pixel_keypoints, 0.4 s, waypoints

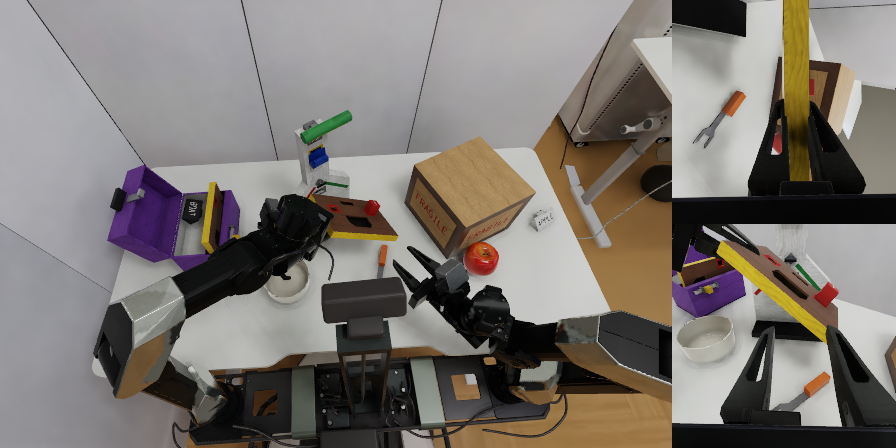R 136 68 697, -63 -65 42, 77 -56 31, 41. L -16 -8 726, 43 -33 84, 38 -78 -50, 16. Camera 829, -2 -52 -86

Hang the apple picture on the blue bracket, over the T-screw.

R615620500556569499580539502 L445501483482478498482492478
